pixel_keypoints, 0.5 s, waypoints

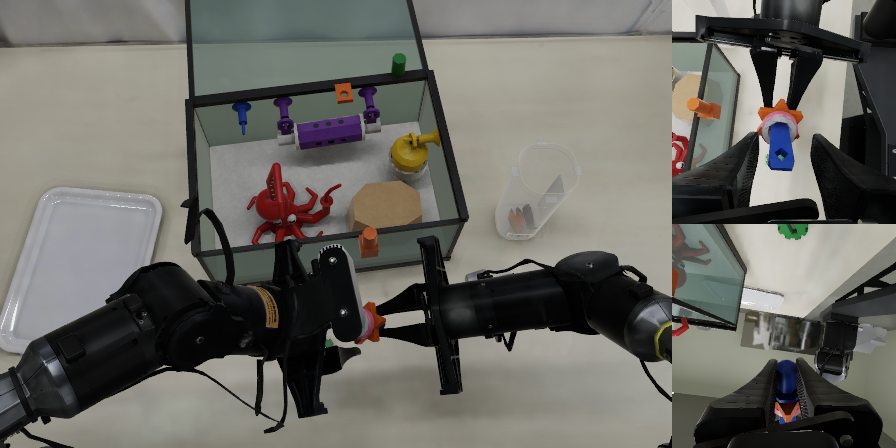R 48 108 674, -90 20 38, 10 96 -24, 14. L 6 107 631, 56 17 81, 16 94 -31, 44. Camera 852, -1 -40 -92

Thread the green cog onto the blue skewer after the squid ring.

R665615499555615499556643504 L407649487485717491469610503
